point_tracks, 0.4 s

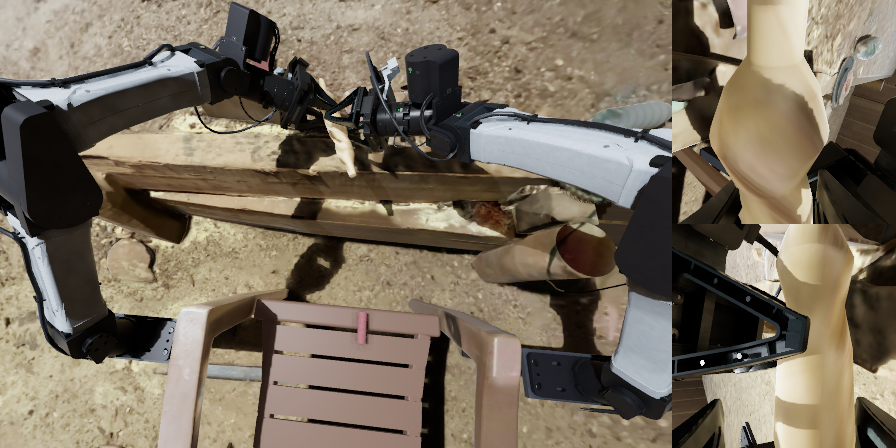R 7 -197 523, -87 -12 47, 44 20 87, 64. L -14 -228 548, 86 13 50, 50 -46 -73, 34. Camera 564, -4 -35 -94
0: (399.9, 119.6, 0.467)
1: (329.5, 111.5, 0.486)
2: (348.1, 134.2, 0.560)
10: (272.2, 91.2, 0.488)
11: (335.9, 102.6, 0.528)
12: (323.2, 123.0, 0.568)

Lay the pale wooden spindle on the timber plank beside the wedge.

0: (423.4, 121.3, 0.450)
1: (349.3, 113.6, 0.472)
2: (366.8, 137.8, 0.546)
10: (271.6, 88.1, 0.483)
11: (334.9, 101.1, 0.524)
12: (326.0, 116.5, 0.554)
